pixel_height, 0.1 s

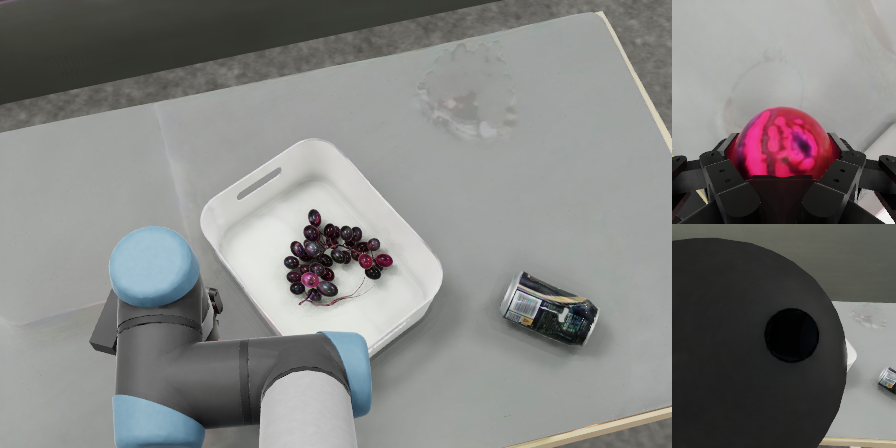R -162 972 314, 0 100 -1, 26 1 97, 74. Camera 1050, 0 89 46, 100 0 0

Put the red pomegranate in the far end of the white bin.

R206321135500513500460
